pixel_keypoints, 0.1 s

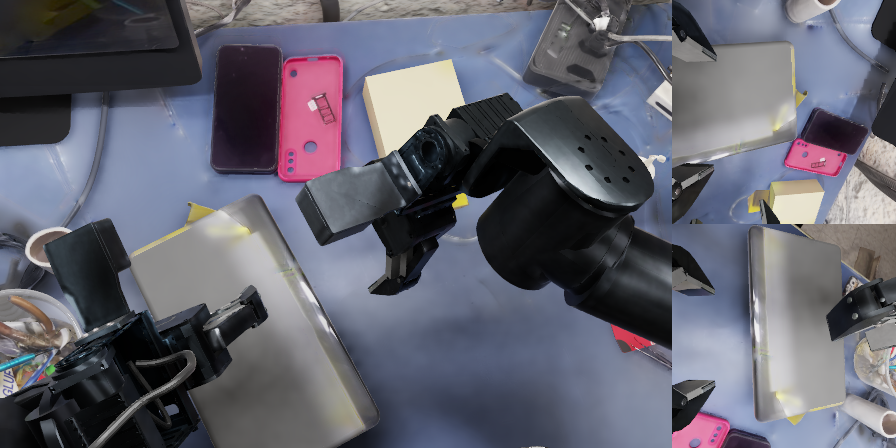R 24 25 769, -40 45 80, -45 -86 26, 81. L -118 87 726, 18 -22 96, 90 -36 -25, 91. Camera 860, 0 -28 -96

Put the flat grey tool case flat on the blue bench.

R560488495529633495483511493 L308764491405651496311712491
